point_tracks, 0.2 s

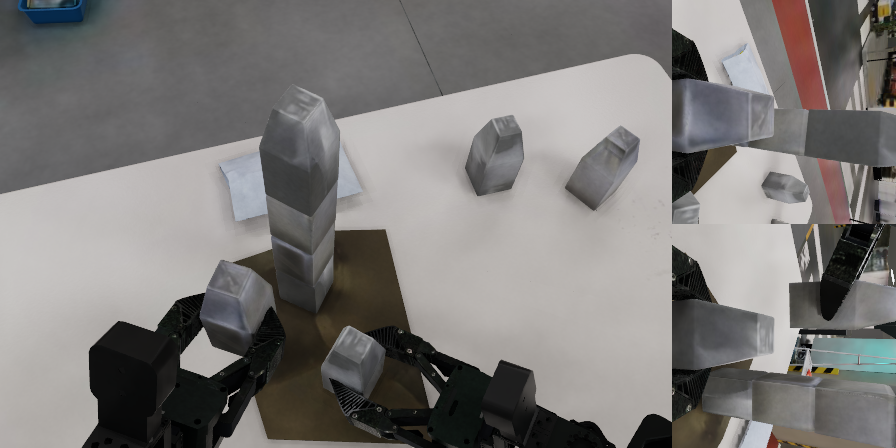R 10 151 693, -84 -28 46, 49 -76 43, 49. L -90 80 617, 29 -51 81, 95 28 -16, 48. Camera 745, 0 -50 -87
0: (445.9, 407.0, 0.637)
1: (329.9, 388.6, 0.678)
2: (360.2, 335.5, 0.708)
10: (185.1, 395.8, 0.520)
11: (276.8, 316.6, 0.612)
12: (212.5, 295.8, 0.623)

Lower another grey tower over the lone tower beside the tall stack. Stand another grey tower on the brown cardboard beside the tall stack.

0: (426.4, 407.4, 0.642)
1: (314.7, 384.8, 0.685)
2: (340.8, 340.1, 0.710)
10: (202.1, 397.4, 0.514)
11: (294.0, 319.8, 0.603)
12: (240.6, 297.8, 0.615)
